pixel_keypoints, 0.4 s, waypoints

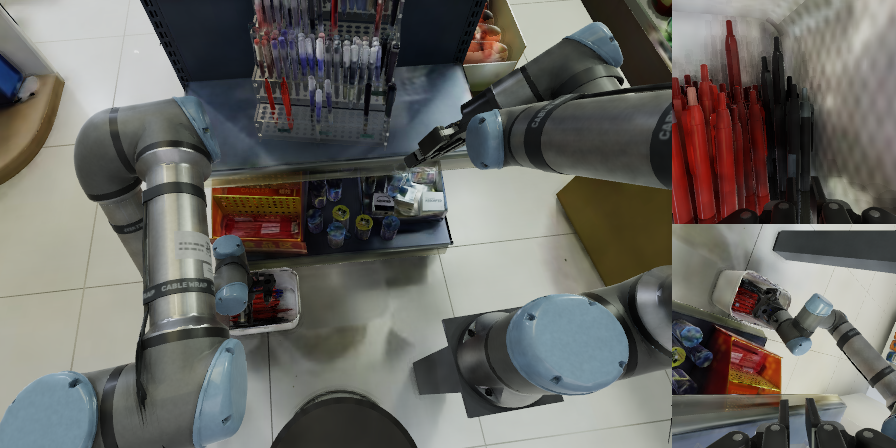R 142 -117 704, -73 42 54, -55 11 -83, 15. L -260 289 1154, 2 75 66, 7 65 -75, 13. Camera 1250, 0 -42 -91

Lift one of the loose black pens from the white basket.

R637351500581405503573405496 L410608517416654512417637518
